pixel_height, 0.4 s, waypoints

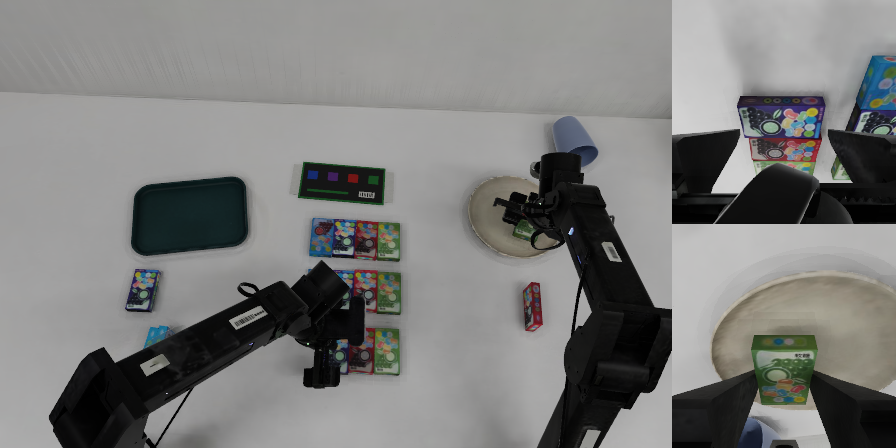R 402 839 464, 16 91 38, -92 0 38, 45. L 11 851 214, 37 93 -2, 4 0 100, 87. Camera 883, 1 88 48, 100 -1 0

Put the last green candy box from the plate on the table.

R513240051501494499494 L309344053504499517501
